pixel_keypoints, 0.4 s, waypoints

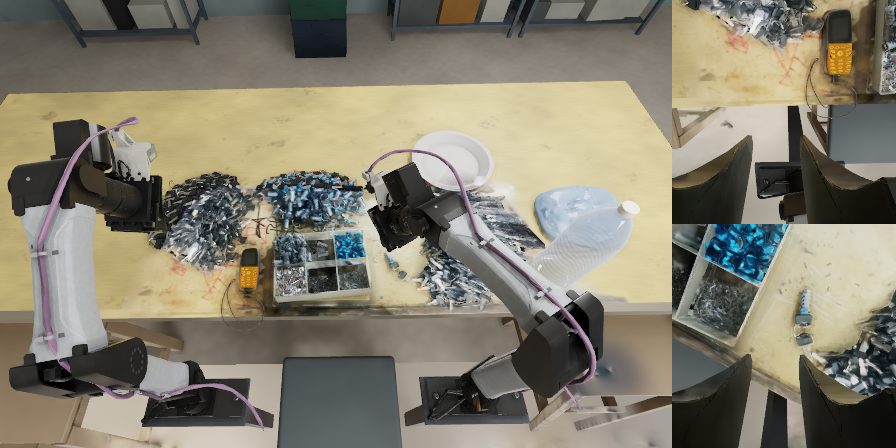R 123 32 811, -26 6 96, 85 -46 26, 34. L -357 3 688, 3 8 100, 100 1 -3, 35. Camera 895, -2 -53 -85

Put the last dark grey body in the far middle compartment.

R580516487543526487565507490 L278493500334502500304501501
